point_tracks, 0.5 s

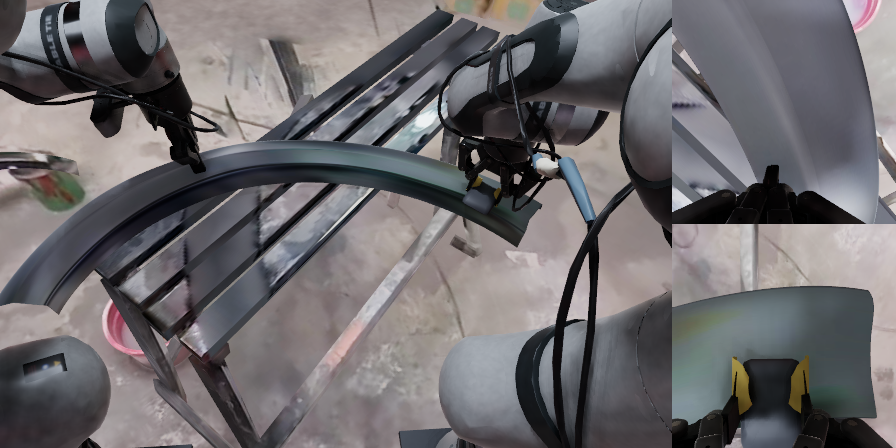R 267 -57 849, -4 57 82, 82 49 -30, 51. L -240 -101 821, 16 64 75, -19 -72 66, 0. Camera 1602, 4 -63 -78
0: (507.0, 144.8, 0.751)
1: (466.7, 183.2, 0.860)
2: (502.9, 201.8, 0.839)
10: (168.8, 109.1, 0.732)
11: (198.0, 162.5, 0.828)
12: (198.0, 169.9, 0.815)

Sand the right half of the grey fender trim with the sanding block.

0: (542.0, 136.6, 0.752)
1: (504.1, 181.8, 0.852)
2: (519.2, 191.0, 0.843)
10: (170.8, 119.2, 0.742)
11: (199.6, 171.9, 0.837)
12: (199.5, 179.2, 0.823)
